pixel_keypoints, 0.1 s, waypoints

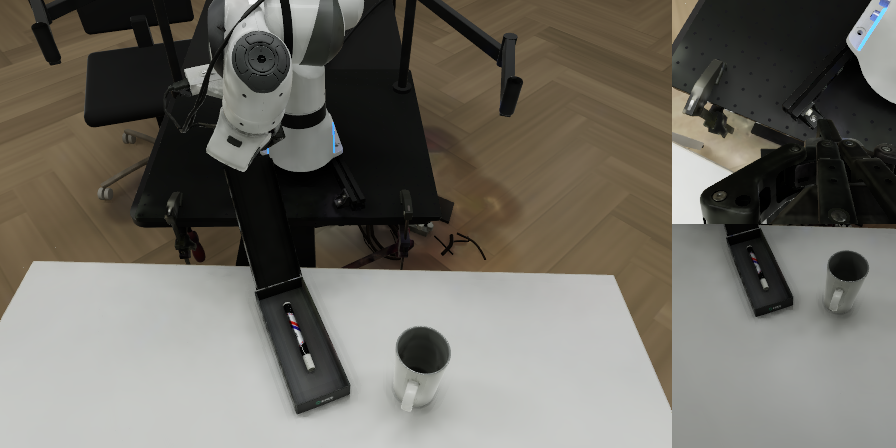R -164 -130 930, -22 19 96, 92 -29 27, 0. Camera 827, 0 -68 -73

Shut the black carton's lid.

R420376431409417439424412440
